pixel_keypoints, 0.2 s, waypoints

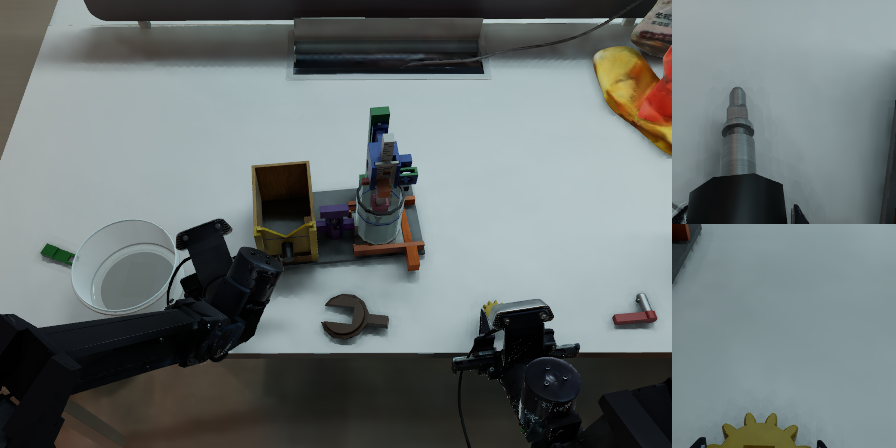R 235 135 874, -11 -62 78, 99 -10 6, 39. L -176 66 908, -27 -31 91, 91 -39 14, 33. Camera 852, 0 -51 -86

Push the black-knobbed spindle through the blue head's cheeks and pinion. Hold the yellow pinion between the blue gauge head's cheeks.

R694720476656621481670619479 L391611452387554455375563459
